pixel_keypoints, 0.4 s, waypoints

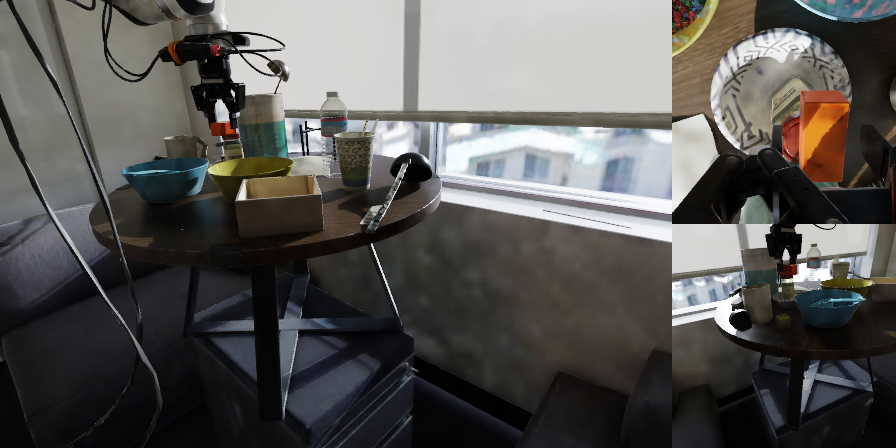R -275 -240 919, 5 93 36, -93 -9 36, 60. Camera 227, -5 -93 -36

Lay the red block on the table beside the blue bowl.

R380276499400356501376355499
